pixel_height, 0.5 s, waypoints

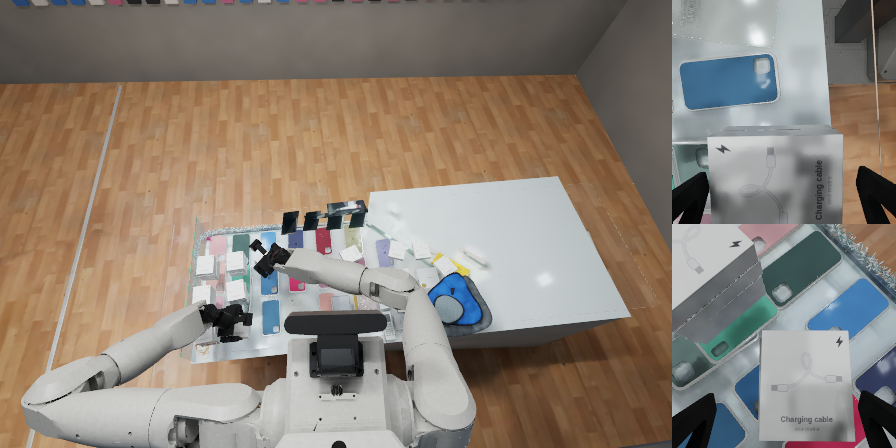R -292 1340 559, -49 81 32, 56 1 83, 89. L -365 1361 293, 35 94 0, 1 0 -100, 89. Camera 1411, 0 88 48, 100 0 0

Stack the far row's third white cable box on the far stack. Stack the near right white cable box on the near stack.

R282255089503516500501 L247324084500499501501
